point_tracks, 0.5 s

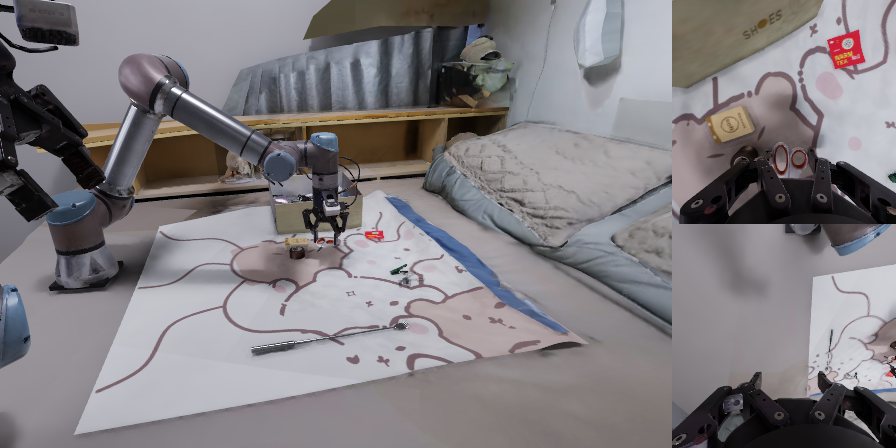R -238 -23 346, 48 79 38, -13 -36 92, 88. L -31 51 1165, 0 93 36, 96 9 -25, 58. Camera 522, 0 -93 -36
0: (-34.7, 75.5, 0.301)
1: (41.7, 219.0, 0.297)
2: (102.4, 183.3, 0.396)
10: (325.5, 203.3, 1.122)
11: (338.3, 241.7, 1.155)
12: (314.1, 239.1, 1.174)

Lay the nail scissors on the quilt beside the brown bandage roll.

0: (-34.8, 75.4, 0.301)
1: (41.7, 219.0, 0.297)
2: (102.4, 183.2, 0.396)
10: (324.6, 209.3, 1.127)
11: (331.2, 246.7, 1.165)
12: (319.3, 245.4, 1.175)
